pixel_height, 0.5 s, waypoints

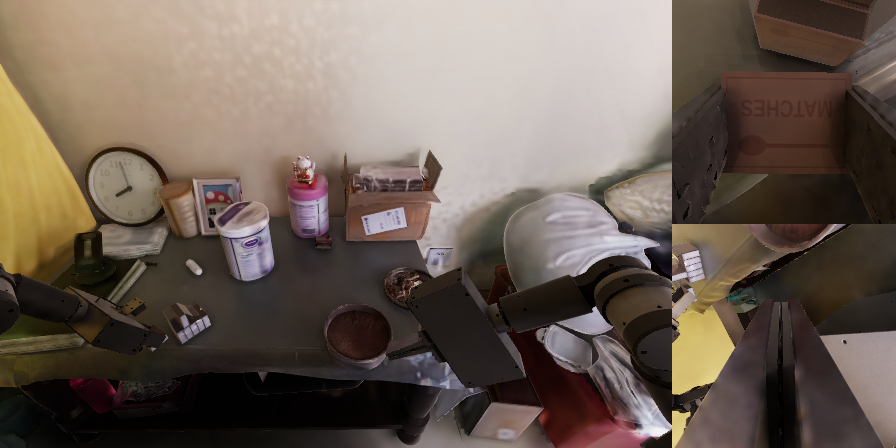R 99 434 277, -73 67 14, 58 71 -40, 0. L -384 532 370, 24 90 36, 87 -3 -49, 41. Base. Camera 583, 0 56 83, 100 0 0

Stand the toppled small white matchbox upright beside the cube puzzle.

R396350150 L145339054484448456497 B500500499
